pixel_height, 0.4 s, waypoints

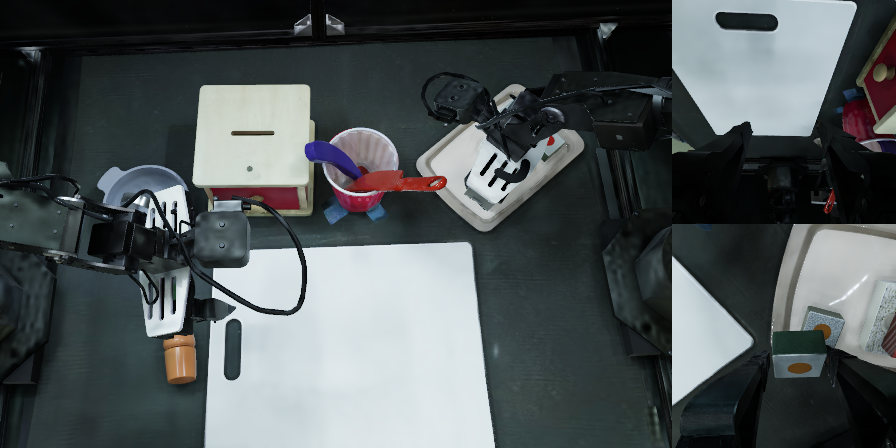R 197 782 353, -16 99 2, 60 8 80, 36. L -126 706 199, 51 86 3, -7 0 100, 57. Camera 866, 0 94 35, 100 0 0

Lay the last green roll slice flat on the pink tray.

R468147080476519463489 L226281160500500500502
